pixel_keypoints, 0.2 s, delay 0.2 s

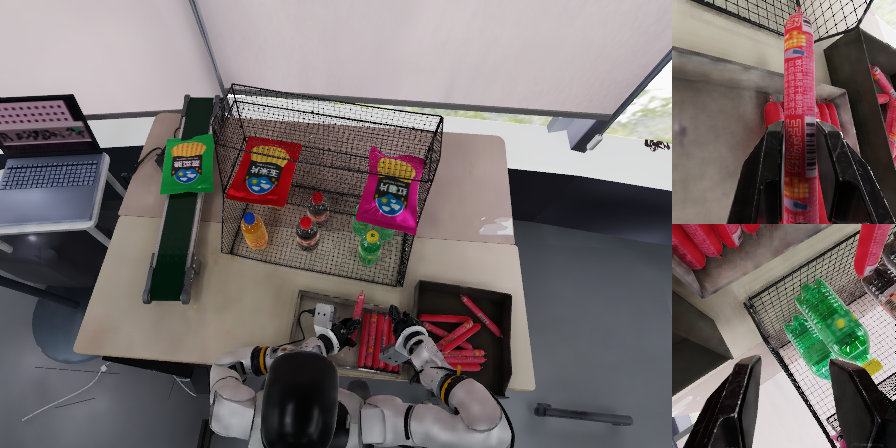R 152 212 994, -17 -40 90, -78 -50 -37, 36. L 47 245 1036, 65 -32 69, 73 -2 -69, 15. Camera 1113, 1 -44 -90

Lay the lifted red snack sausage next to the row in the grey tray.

R593682495586656501569633508 L494690495519657523512656508
